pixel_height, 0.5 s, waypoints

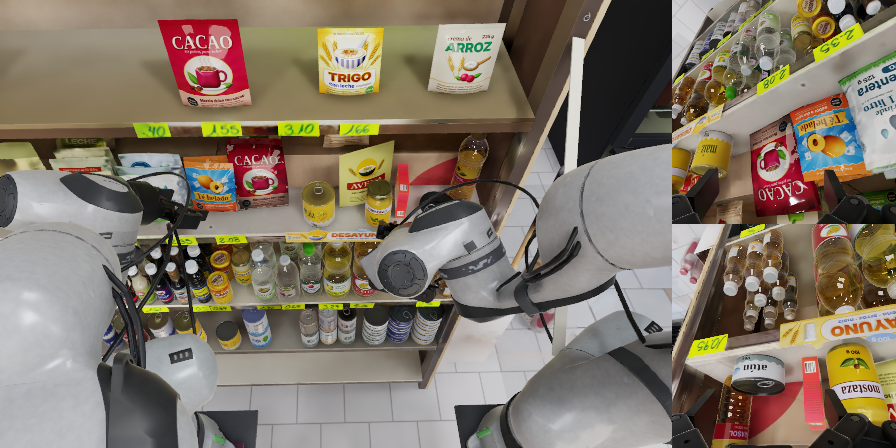R 168 787 581, 22 67 71, -96 1 29, 88. L -288 708 585, 38 72 58, -83 -2 56, 87. Camera 872, 0 80 61, 100 0 0

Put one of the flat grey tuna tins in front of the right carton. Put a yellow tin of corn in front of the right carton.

R417231086500500500500 L182210162497503500499
